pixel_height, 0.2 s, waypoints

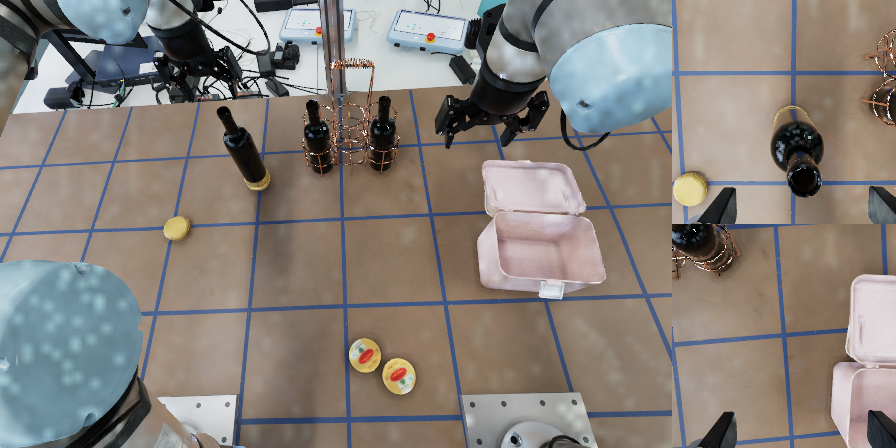R 215 444 345, 5 100 6, 100 -5 -5, 88. L -278 469 504, 0 100 0, 100 0 3, 88. Camera 789, -5 91 41, 100 5 0

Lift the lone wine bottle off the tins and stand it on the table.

L220106300500500500497
